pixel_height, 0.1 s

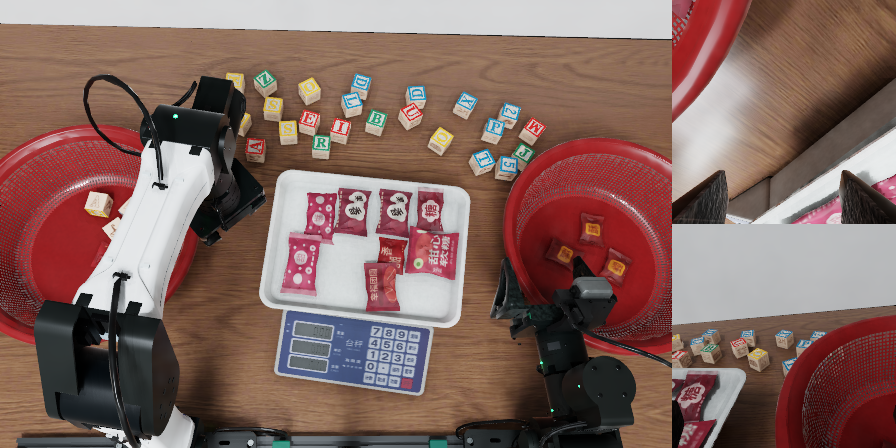R 305 727 215, -6 7 100, 99 9 6, 100. L -120 764 288, 5 100 0, 75 -4 66, 53. Camera 913, 4 94 35, 100 -4 0

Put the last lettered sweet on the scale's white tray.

R543266186500500500501 L195209156501448503502
